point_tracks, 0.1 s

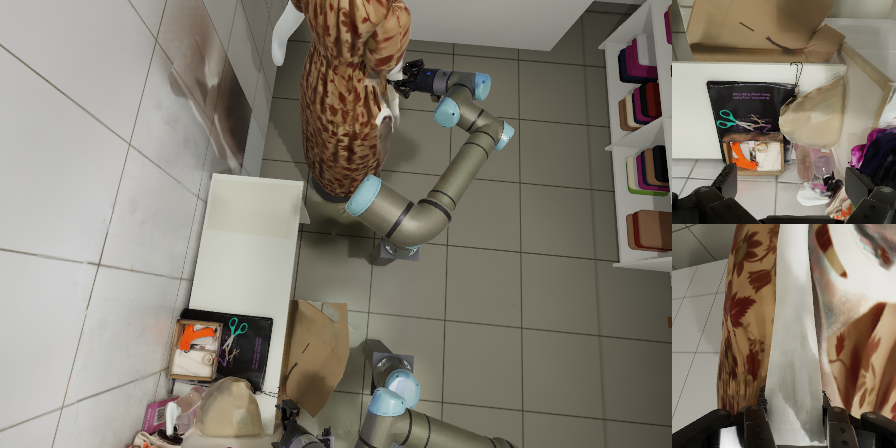R 194 -507 1189, -76 -34 55, -45 89 -8, 38. L -159 537 926, -50 14 86, -9 97 -21, 88. Camera 1454, 0 -20 -98
0: (423.9, 80.2, 1.122)
1: (396.1, 69.3, 1.191)
2: (388.8, 83.8, 1.187)
10: (294.4, 442.4, 0.823)
11: (274.2, 446.5, 0.915)
12: (279.3, 402.6, 0.937)

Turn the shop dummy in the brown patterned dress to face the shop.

0: (425.5, 81.5, 1.122)
1: (395.2, 75.3, 1.190)
2: (392.7, 80.3, 1.188)
